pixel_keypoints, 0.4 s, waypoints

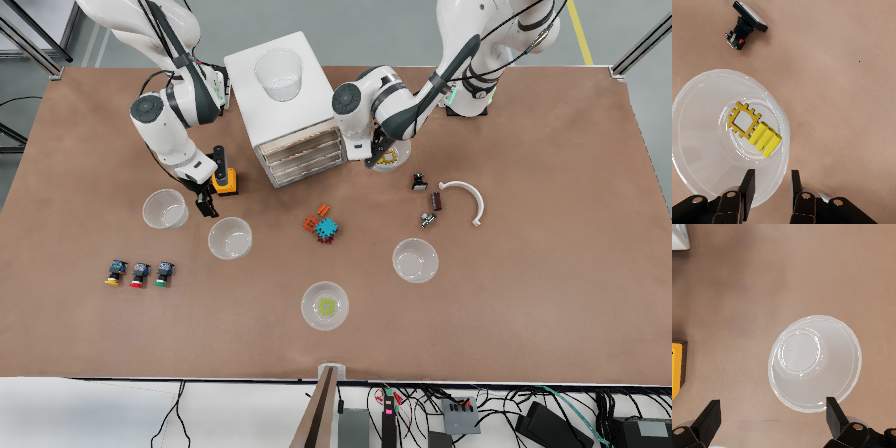R -366 -58 946, 8 52 85, 26 81 -52, 89. L 104 -240 1026, 23 11 97, -66 75 7, 34. Camera 1050, -2 -31 -95

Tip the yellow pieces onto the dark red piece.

R362434502379449504381494499 L525372499526399499535384500
